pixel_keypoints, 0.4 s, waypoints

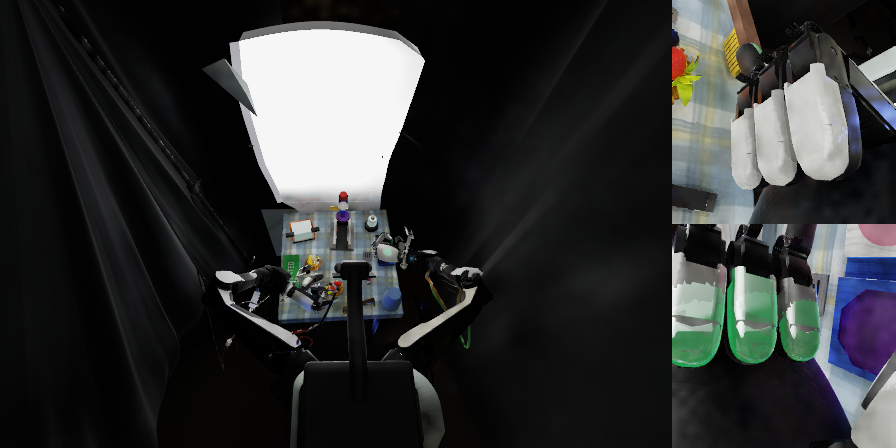R 223 67 1387, 0 -9 100, 100 -2 0, 75, tips 46 128 71, 58 31 86, 27 85 -5, 45 78 -12, 57 80 -32. L -29 250 1234, 64 4 77, 52 72 -47, 89, tips 31 -132 75, 37 -17 85, 18 -76 6, 34 -76 -8, 49 -75 -21. Camera 1256, 0 -55 -84

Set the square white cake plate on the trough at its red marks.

R553530524536524522560523522t500499500i500501500 L471601500501614498485576502t500500500i500500500
